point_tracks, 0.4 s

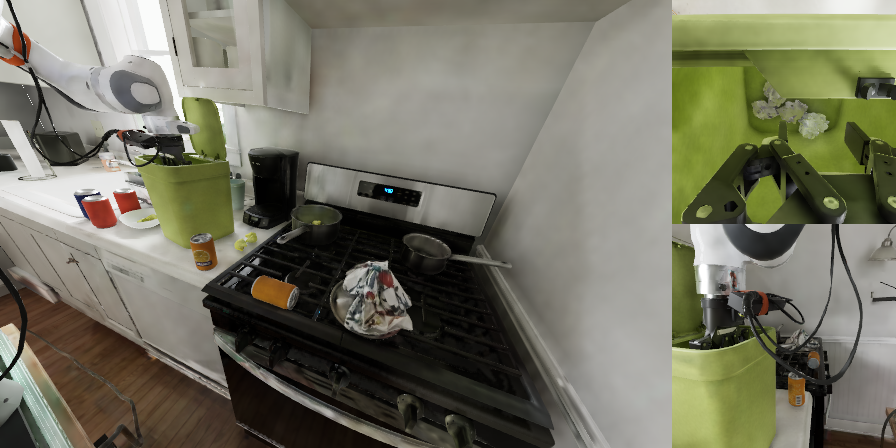R -536 -135 700, -8 86 51, -87 -30 38, 57. Camera 438, 10 -89 -44
0: (172.0, 149.9, 0.639)
1: (190.1, 188.2, 0.685)
2: (177.3, 183.1, 0.715)

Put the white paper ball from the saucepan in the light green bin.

0: (172.5, 154.2, 0.642)
1: (190.3, 192.1, 0.687)
2: (178.3, 187.1, 0.718)
